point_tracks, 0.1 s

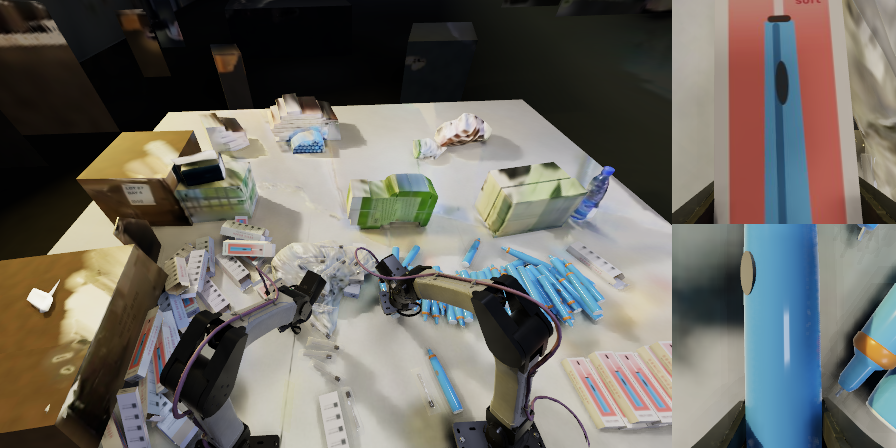R 179 264 919, -4 49 87, 98 -17 14, 28. L -155 268 875, -36 29 89, 77 -45 46, 49. Camera 882, -2 -70 -71
0: (400.8, 296.1, 0.815)
1: (384.8, 308.0, 0.916)
2: (399.0, 304.9, 0.923)
10: (294.1, 311.6, 0.768)
11: (294.5, 305.6, 0.890)
12: (275.2, 318.9, 0.859)

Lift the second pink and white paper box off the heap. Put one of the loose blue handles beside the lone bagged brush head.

0: (404.0, 295.1, 0.759)
1: (387.0, 306.1, 0.863)
2: (401.0, 303.3, 0.868)
10: (296.1, 309.4, 0.722)
11: (295.8, 303.6, 0.843)
12: (277.0, 316.7, 0.815)
